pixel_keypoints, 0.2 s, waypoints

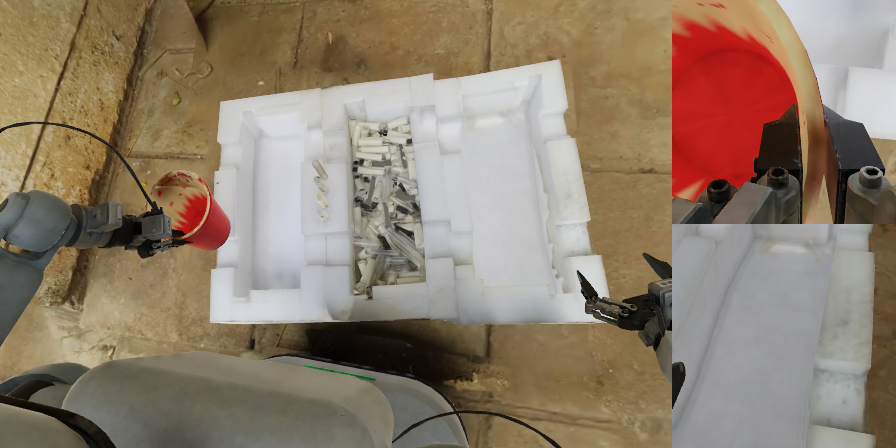R 447 63 647, -4 -62 79, 94 -29 -18, 101. L -327 36 879, 50 14 86, 16 96 -24, 9. Camera 1110, -21 -24 -95

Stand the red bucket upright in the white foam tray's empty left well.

L325522483373542485373528481
